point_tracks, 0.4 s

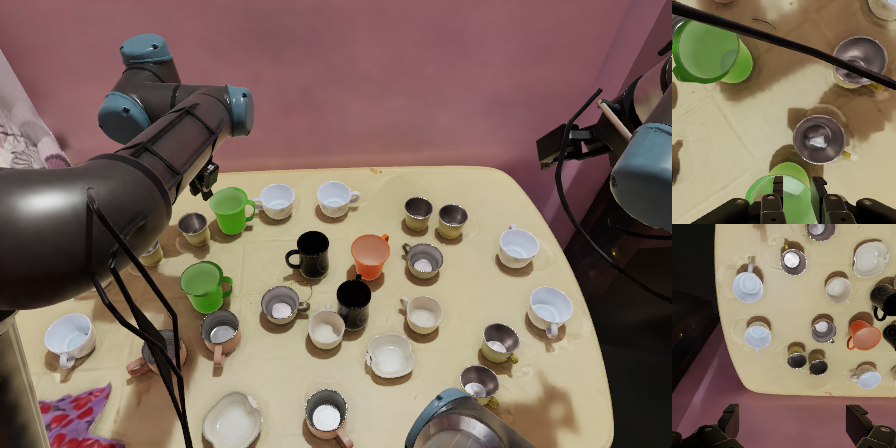R 315 -82 642, -4 19 98, -100 5 -5, 88. L -277 -68 1012, 10 68 72, -84 -33 43, 26. Camera 880, 0 -64 -77
0: (635.2, 126.1, 0.524)
1: (616.7, 159.1, 0.645)
2: (536.7, 163.0, 0.640)
10: (182.6, 144.4, 0.925)
11: (193.5, 187.7, 1.021)
12: (209.7, 194.5, 1.002)

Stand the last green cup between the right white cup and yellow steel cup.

10: (154.0, 212.9, 0.843)
11: (165.3, 254.7, 0.938)
12: (193.1, 254.2, 0.930)
